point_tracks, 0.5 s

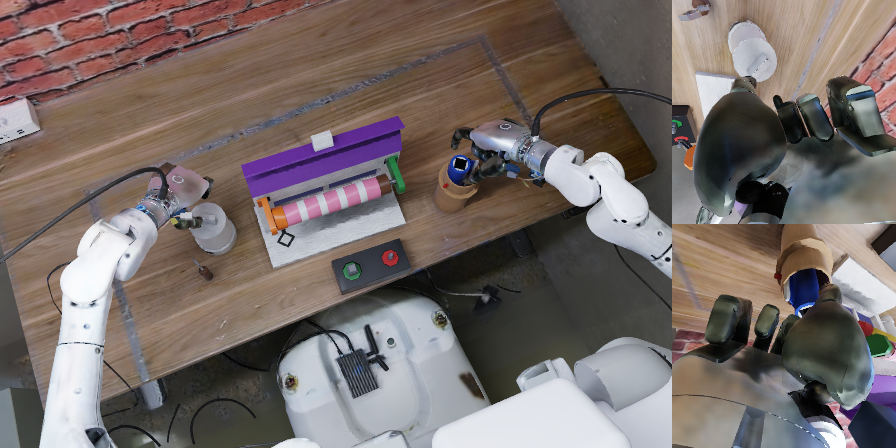R 263 -122 1263, -56 37 74, 23 93 -29, 62, tips 37 -126 244, 38 -202 245, 32 -140 150, 53 -143 142, 67 -149 120. L -268 -32 1219, 6 29 96, 14 -95 28, 37, tips -8 143 239, -8 191 237, 4 149 142, 22 153 132, 41 163 118. Camera 1357, 0 -30 -95
0: (510.0, 136.4, 1.175)
1: (458.9, 146.3, 1.275)
2: (470.6, 182.4, 1.252)
3: (0.037, -0.126, 0.244)
4: (0.038, -0.202, 0.245)
5: (0.032, -0.140, 0.150)
6: (0.053, -0.143, 0.142)
7: (0.067, -0.149, 0.120)
10: (181.5, 187.1, 1.104)
11: (202.9, 194.4, 1.227)
12: (197.1, 221.7, 1.211)
13: (-0.008, 0.143, 0.239)
14: (-0.008, 0.191, 0.237)
15: (0.004, 0.149, 0.142)
16: (0.022, 0.153, 0.132)
17: (0.041, 0.163, 0.118)

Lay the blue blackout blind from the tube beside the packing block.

0: (504.8, 139.5, 1.183)
1: (457.8, 158.7, 1.278)
2: (463.2, 175.5, 1.267)
3: (0.041, -0.138, 0.241)
4: (0.041, -0.187, 0.242)
10: (171.7, 165.1, 1.049)
11: (202.4, 172.2, 1.171)
12: (198.1, 205.4, 1.153)
13: (-0.009, 0.140, 0.240)
14: (-0.009, 0.194, 0.238)
